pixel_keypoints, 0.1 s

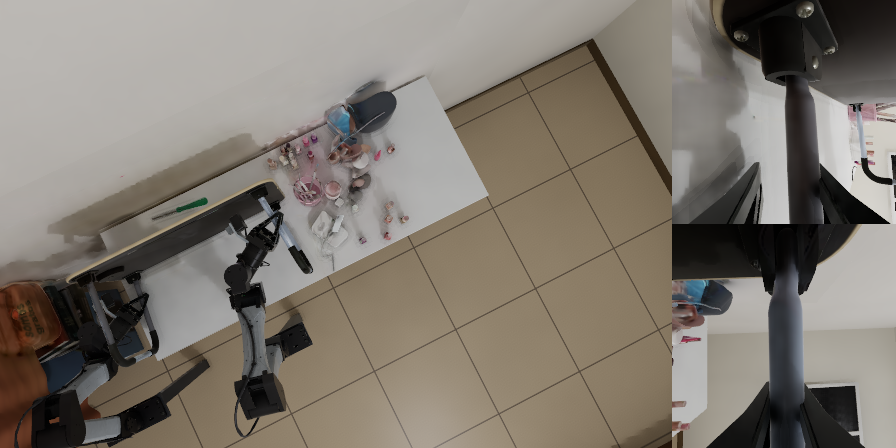R -151 -18 1166, 53 -85 2, -3 -4 -100, 16. L -605 234 1414, 48 -73 48, 45 -27 -85, 33. Camera 1466, 1 -9 -100

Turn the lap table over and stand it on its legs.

R418548505442490501441489514 L282659497311611494310615500
